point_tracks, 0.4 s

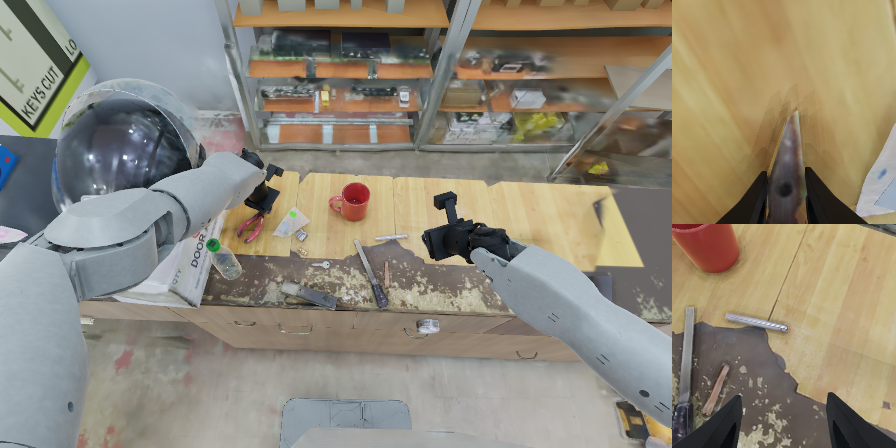R 238 27 803, -19 -9 98, 95 -28 16, 51. L -214 -45 1004, 2 44 90, 90 39 -21, 23. Base. Head 0 62. Camera 892, 1 -48 -88
0: (462.7, 242.4, 0.686)
1: (421.3, 239.4, 0.797)
2: (447.7, 231.1, 0.809)
10: (255.8, 187.8, 0.896)
11: (271.3, 211.8, 1.000)
12: (259.2, 206.4, 1.009)
base: (0.000, 0.000, 0.000)
head: (0.000, 1.081)

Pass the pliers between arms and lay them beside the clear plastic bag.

0: (463.7, 240.5, 0.684)
1: (422.0, 237.6, 0.796)
2: (448.6, 229.3, 0.807)
10: (256.5, 187.8, 0.904)
11: (268.7, 209.7, 1.011)
12: (263.1, 207.2, 1.015)
